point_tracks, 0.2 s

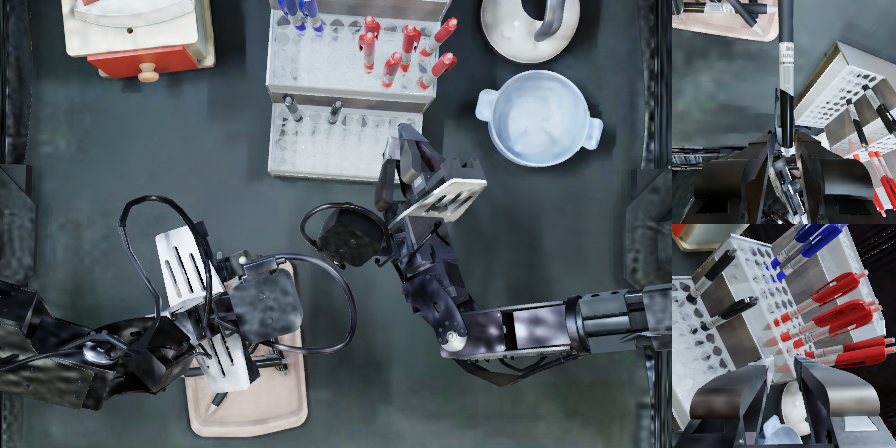R 66 -85 669, -24 -88 40, 46 -47 -75, 16. L -70 50 660, 50 -26 83, -33 -94 -10, 13. Camera 852, 1 -2 -100
0: (436.9, 246.8, 0.621)
1: (391.5, 150.0, 0.682)
2: (410.3, 130.3, 0.655)
10: (183.4, 319.4, 0.561)
11: (260.6, 258.7, 0.659)
12: (271.8, 289.3, 0.662)

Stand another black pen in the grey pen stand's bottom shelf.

0: (436.7, 256.8, 0.613)
1: (390.6, 161.1, 0.678)
2: (405.9, 140.6, 0.651)
10: (165.9, 286.1, 0.557)
11: (258.0, 229.5, 0.645)
12: (266.0, 248.3, 0.647)
